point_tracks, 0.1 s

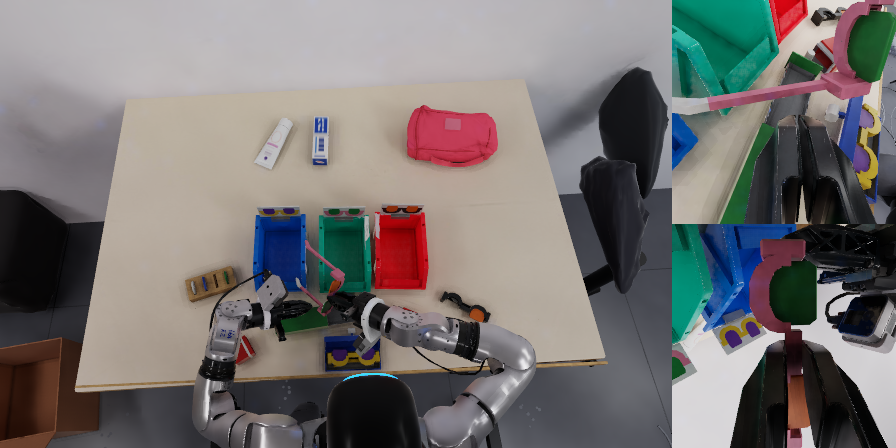R -5 147 890, -77 -22 60, -63 31 -71, 9. L -62 176 946, 88 -6 46, 39 63 -67, 2. Camera 1035, 0 -41 -91
0: (383.6, 318.4, 0.819)
1: (338.0, 294.6, 0.900)
2: (328.9, 300.7, 0.880)
10: (252.1, 315.5, 0.891)
11: (308.6, 310.6, 0.939)
12: (305.1, 303.0, 0.953)

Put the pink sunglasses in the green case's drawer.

0: (383.6, 318.4, 0.819)
1: (336.6, 295.4, 0.897)
2: (330.3, 299.7, 0.883)
10: (252.4, 311.5, 0.904)
11: (308.1, 307.2, 0.953)
12: (304.5, 299.7, 0.968)
